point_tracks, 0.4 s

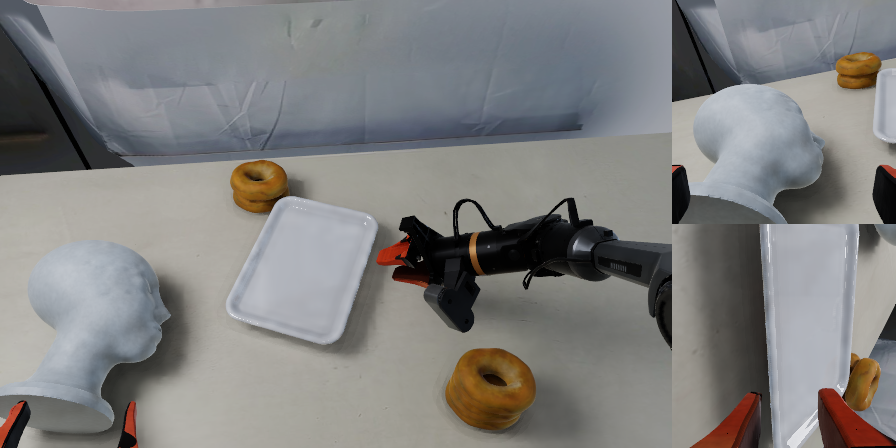R 87 61 748, -75 16 64, -58 -63 -51, 35. L -271 201 534, -10 -63 77, 98 8 19, 100. Camera 727, 0 -61 -79
0: (470.1, 255.5, 0.670)
1: (404.6, 276.4, 0.762)
2: (385.3, 254.5, 0.734)
10: (36.3, 542.7, 0.441)
11: (137.3, 416.0, 0.545)
12: (14.4, 415.2, 0.523)

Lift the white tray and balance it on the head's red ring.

0: (458.7, 259.1, 0.683)
1: (395.3, 279.6, 0.773)
2: (376.0, 258.1, 0.745)
